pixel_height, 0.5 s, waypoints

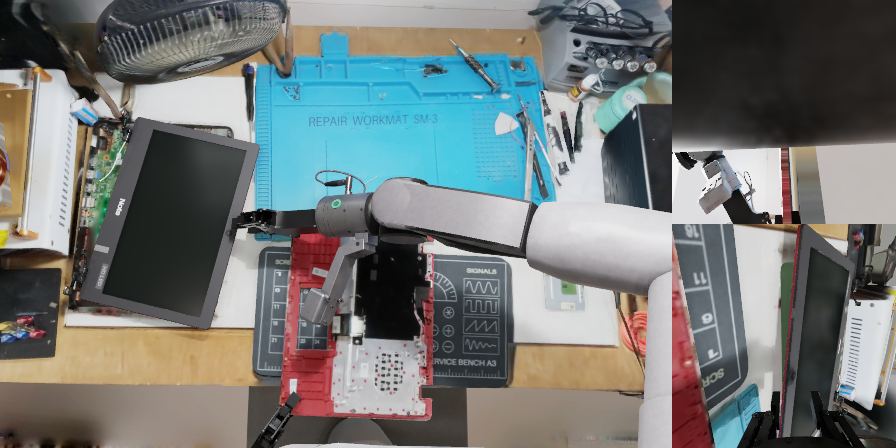R -129 943 200, -83 55 7, -54 -84 5, 28. L -59 978 -50, 58 3 82, -2 100 -2, 7. Camera 987, 0 98 21, 100 0 0

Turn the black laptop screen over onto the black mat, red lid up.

R242223027501500500499 L295401009500500500493
